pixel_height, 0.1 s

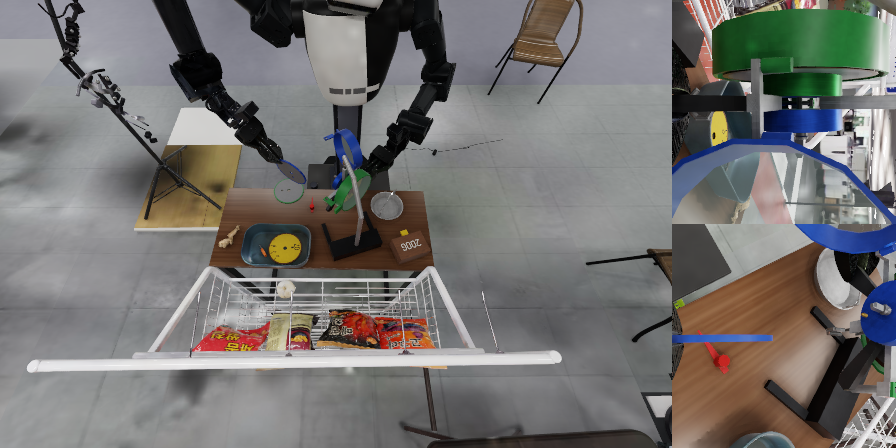R -202 724 625, 60 75 -26, -51 11 -86, 5. L 78 785 571, -69 14 -71, -72 0 70, 11. Camera 953, 0 89 46, 100 0 0

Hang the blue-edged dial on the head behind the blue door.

R288161249496464509495 L358183168500500500489
